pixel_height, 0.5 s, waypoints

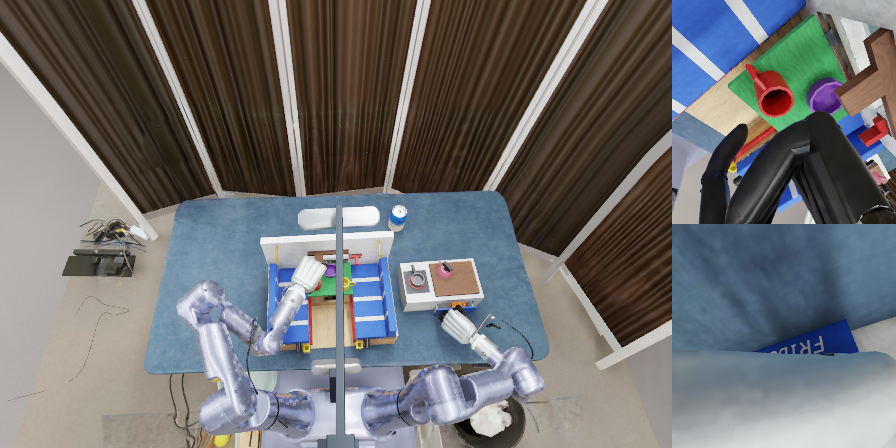R 420 1336 411, 21 87 45, -91 1 42, 57, tips -21 86 132, -33 132 147, -31 77 88, -46 80 76, -61 81 63. L -60 1184 487, 35 93 8, 50 -26 82, 63, tips 24 83 128, 42 136 142, 32 81 73, 48 82 65, 64 82 55. Camera 1389, 0 86 51, 100 0 0

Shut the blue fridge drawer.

R456313061500501500508t500500500i500499500m500500500 L317280205500500500497t500500500i500501500
